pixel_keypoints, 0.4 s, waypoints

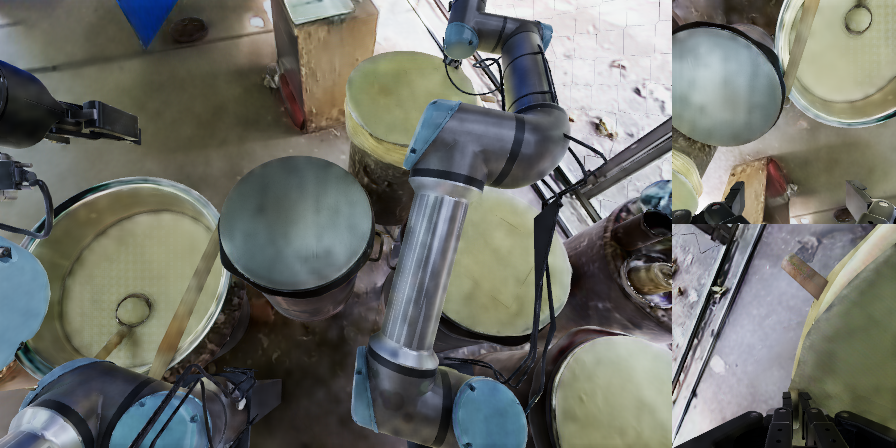R 381 -506 978, 24 14 96, -65 76 5, 9. L -309 -116 413, -3 -6 100, -100 0 -3, 88. Camera 750, 3 -42 -91

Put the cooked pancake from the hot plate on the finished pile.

R626221503622258503618266502
